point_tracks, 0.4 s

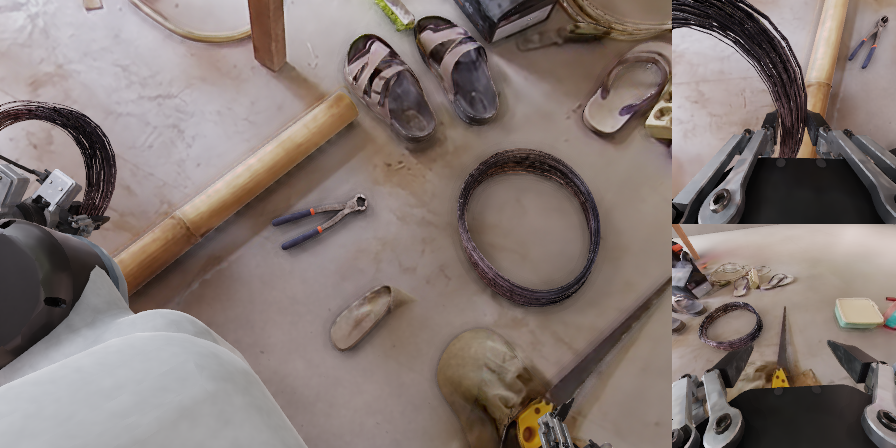R 372 282 931, 57 -39 72, 71 68 -20, 101. L -390 -17 1088, 31 -10 95, 82 53 -21, 32. Camera 1202, 0 -29 -96
0: (574.6, 481.9, 0.845)
1: (567.8, 393.4, 0.944)
2: (636.2, 457.2, 0.919)
10: (44.6, 220.9, 0.974)
11: (109.7, 222.3, 1.082)
12: (85.9, 205.4, 1.093)

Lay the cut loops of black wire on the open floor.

10: (-3.9, 228.4, 1.009)
11: (51.3, 222.7, 1.124)
12: (41.4, 218.1, 1.127)
